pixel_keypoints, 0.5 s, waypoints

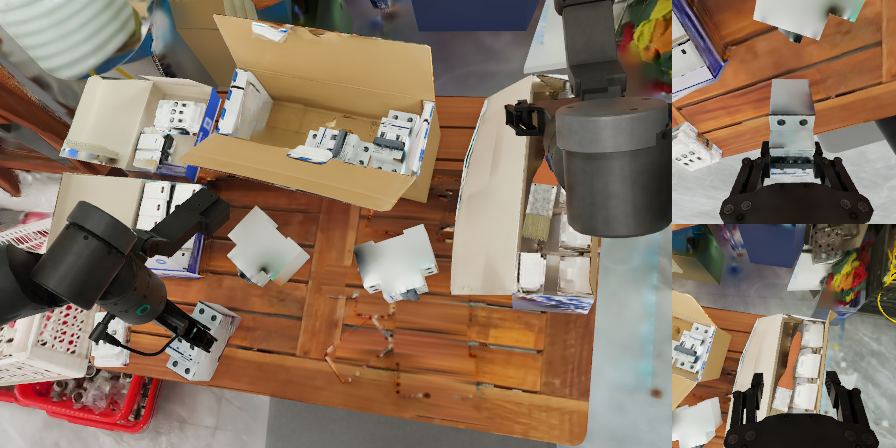R 212 -112 642, 19 -31 93, 97 -9 -23, 61. L -176 135 833, 17 41 89, 85 40 -35, 37. Camera 839, -25 -29 -92

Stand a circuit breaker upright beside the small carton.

R741357500681330499765314501 L313618490380685487331642496
